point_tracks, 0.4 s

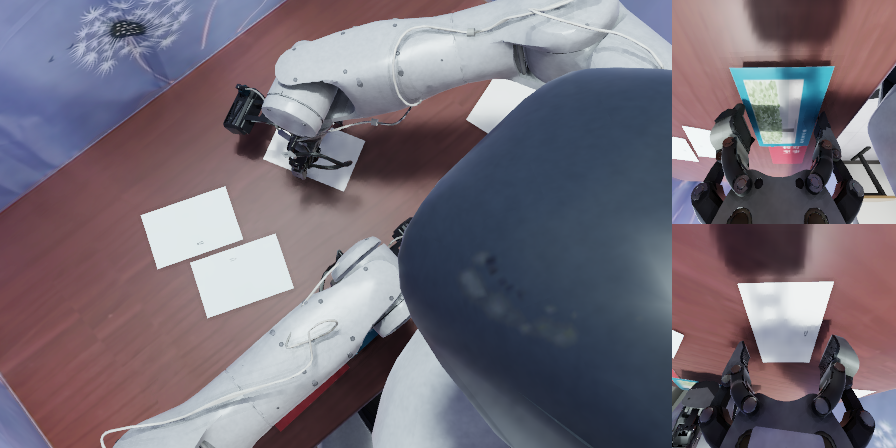R -37 -124 1085, 0 18 98, 38 -91 17, 102. L 51 118 1037, 0 18 98, 67 73 -13, 87. Camera 1064, 0 -18 -98
0: (310.2, 121.5, 0.967)
1: (298.1, 180.6, 1.075)
2: (327.8, 112.7, 1.095)
10: (373.8, 295.2, 0.919)
11: (393.2, 327.5, 1.030)
12: (346.0, 275.1, 1.044)

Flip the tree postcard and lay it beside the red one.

0: (311.2, 125.1, 0.979)
1: (302.2, 176.2, 1.089)
2: (325.7, 122.8, 1.106)
10: (373.8, 296.7, 0.931)
11: (396.0, 332.4, 1.041)
12: (342.7, 273.1, 1.057)
